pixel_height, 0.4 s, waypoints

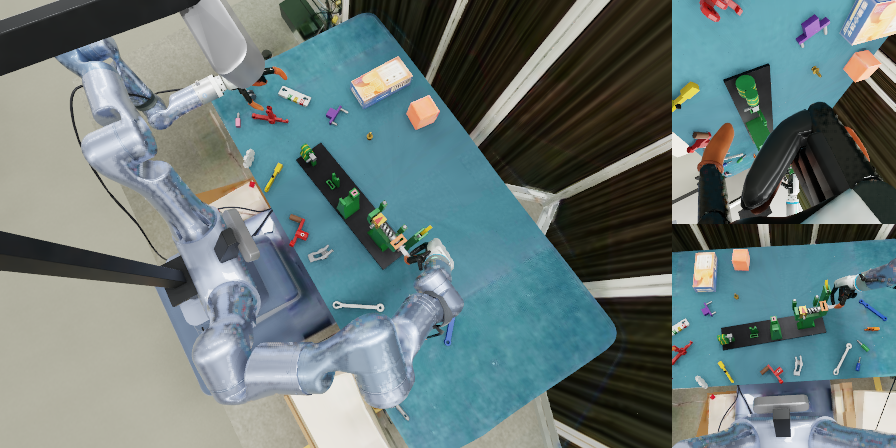R 195 891 125, -71 61 35, 69 51 51, 16, tips -34 96 110, -58 111 138, -43 77 79, -57 76 66, -73 78 56. L -187 851 596, 71 63 -32, 67 -47 57, 101, tips 20 67 139, 30 160 140, 30 83 80, 44 81 69, 59 84 56. Camera 1051, 0 97 24, 100 0 0

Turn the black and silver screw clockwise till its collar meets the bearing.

R407258158499500501509t499499501i500501500 L272093200500500500501i500500500
